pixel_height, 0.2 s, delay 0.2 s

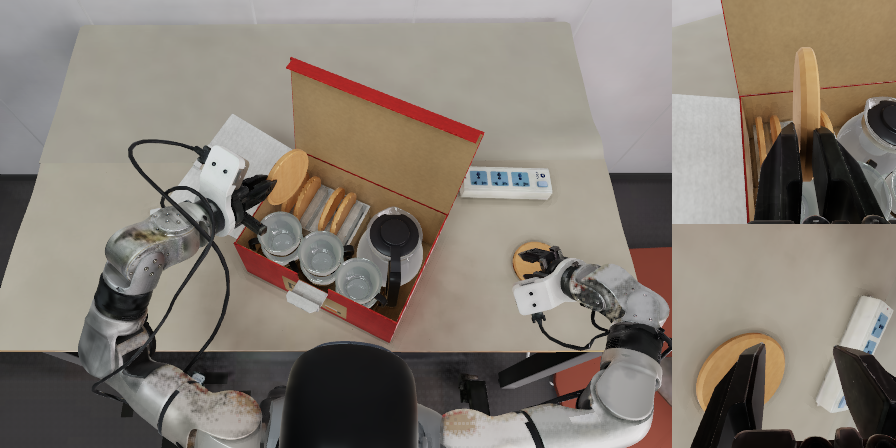R 320 791 299, -31 79 52, -36 -61 71, 38. L -103 617 365, 58 44 69, 79 -7 -61, 7. Camera 876, -1 90 43, 100 1 0

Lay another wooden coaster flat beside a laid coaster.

R502250114496483494499 L227180281521494509493
